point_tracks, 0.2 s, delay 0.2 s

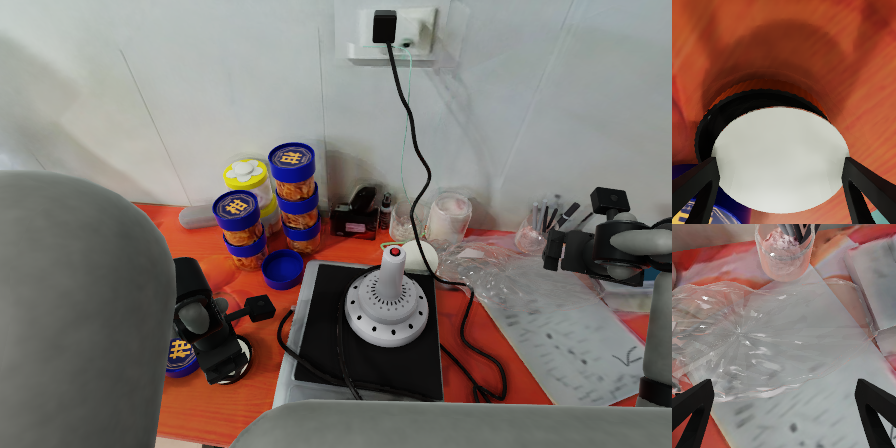R 430 65 600, 19 17 97, 96 19 -22, 89. L -203 247 613, 3 71 70, 55 57 -61, 77. Base. Camera 644, -2 -70 -72
0: (615.4, 254.5, 0.484)
1: (540.7, 253.6, 0.612)
2: (608.1, 266.3, 0.588)
10: (206.1, 325.3, 0.529)
11: (235.6, 379.9, 0.584)
12: (217.3, 337.1, 0.643)
base: (0.000, 0.000, 0.000)

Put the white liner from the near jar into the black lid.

0: (615.4, 254.5, 0.484)
1: (540.8, 253.7, 0.612)
2: (608.3, 266.4, 0.588)
10: (206.7, 324.8, 0.531)
11: (235.7, 378.1, 0.588)
12: (218.0, 336.9, 0.644)
